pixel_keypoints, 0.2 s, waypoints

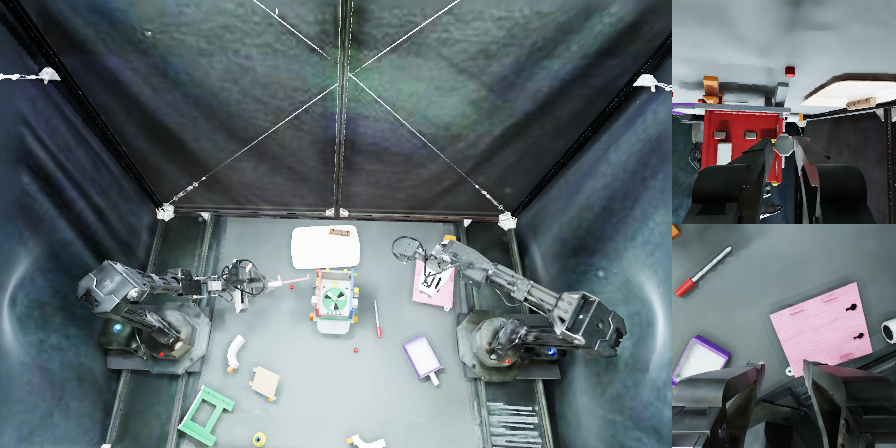R 269 164 1132, -1 45 90, 52 -76 38, 31. L -198 183 1206, 90 2 44, -20 -87 45, 14. Camera 1254, 2 -44 -90

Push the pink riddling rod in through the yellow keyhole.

R605565500589600499599574501 L395581503436582493435591498
